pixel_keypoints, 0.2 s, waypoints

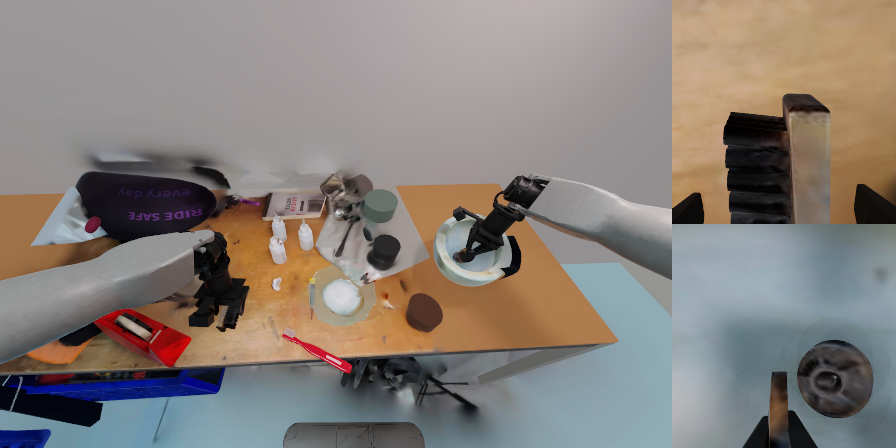R 390 84 691, -33 76 56, 45 -39 80, 6. L -288 234 635, -1 85 53, -100 -3 4, 65. Base. Head 0 48. Camera 656, 0 -66 -75

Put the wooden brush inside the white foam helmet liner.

R660497503632546507632541497 L382582503377629503410631503 B500500500
